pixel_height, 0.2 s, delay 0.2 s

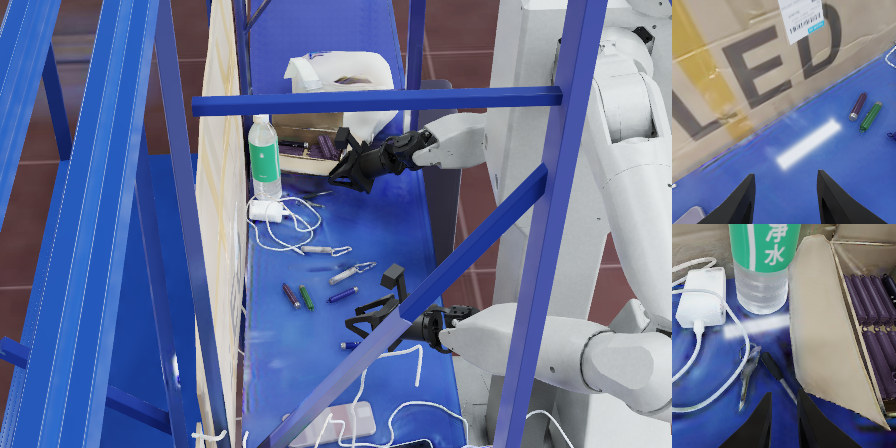R -5 1499 1784, -79 56 26, 25 -9 96, 15. L 36 1419 1299, -86 31 40, 48 24 84, 37. Camera 1564, 0 68 74, 100 0 0

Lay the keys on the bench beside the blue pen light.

R336188050494502503501 L356318145500500500501
